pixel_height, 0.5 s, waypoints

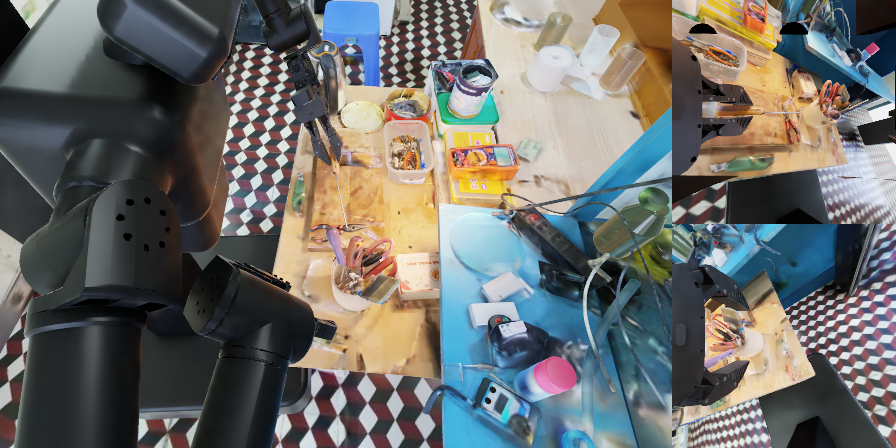R -46 717 232, 37 91 20, -82 21 54, 96. L -5 799 699, 39 74 -54, -91 41 -9, 21. Camera 929, 0 85 52, 100 0 0

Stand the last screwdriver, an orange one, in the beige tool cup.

R311316212500500500501 L340168210525583458479
